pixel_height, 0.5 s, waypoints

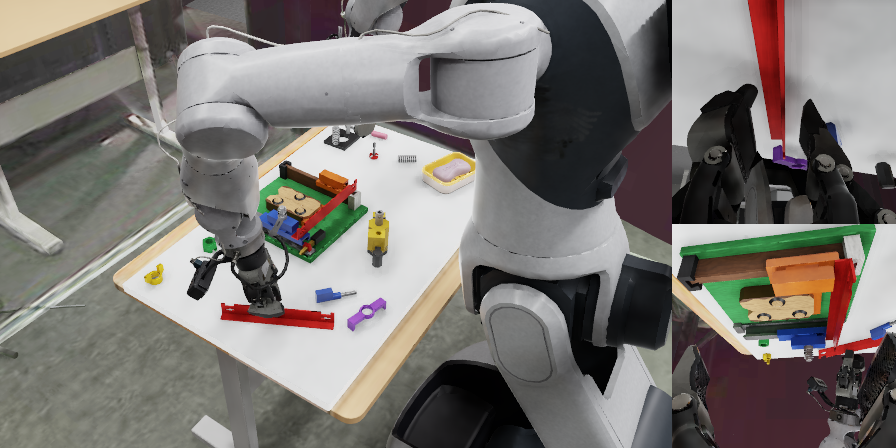R 18 718 1194, -25 93 -28, 73 -1 -68, 108. L -114 845 787, 25 97 -4, 12 1 99, 27. Camera 883, 0 64 77, 100 0 0

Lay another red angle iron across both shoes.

R344128165500500500502 L277312019501500500500
